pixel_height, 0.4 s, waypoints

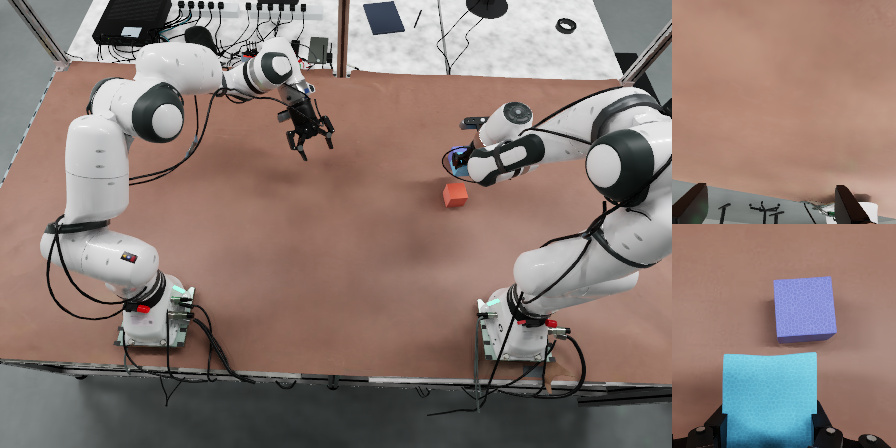R 445 1057 754, -1 97 25, 100 -1 7, 54. L -39 1006 753, 37 68 -63, 86 1 51, 89. Camera 1175, 1 89 45, 100 -1 0

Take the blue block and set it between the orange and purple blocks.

R468166120500499500460 L319155169500500500501
